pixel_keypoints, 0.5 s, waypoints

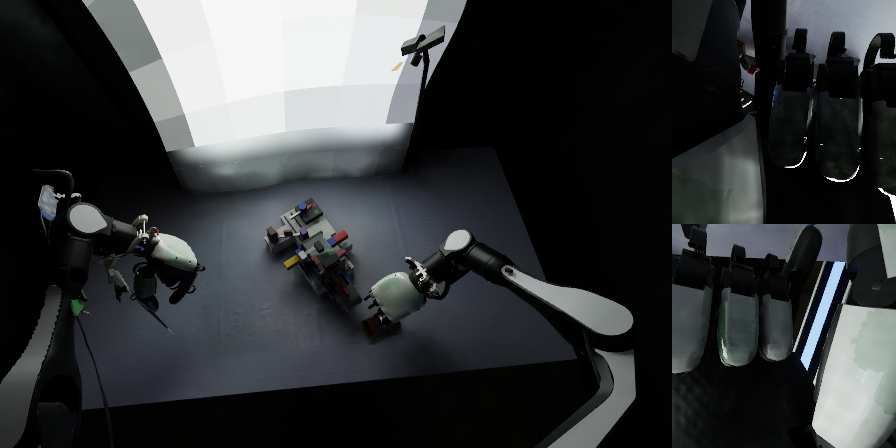R 147 213 894, 25 88 41, 93 -34 16, 24, tips 51 98 65, 57 52 71, 21 75 0, 32 74 -16, 44 72 -32. L -352 163 768, 14 99 7, 64 -15 75, 24, tips 37 -97 67, 39 -52 73, 15 -76 5, 31 -74 -7, 46 -73 -20. Camera 953, 0 -45 -89

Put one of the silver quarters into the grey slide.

R550578529556639529563635524t500490497i499509496 L320533500341612503318624497t500502500i500499500m500500500
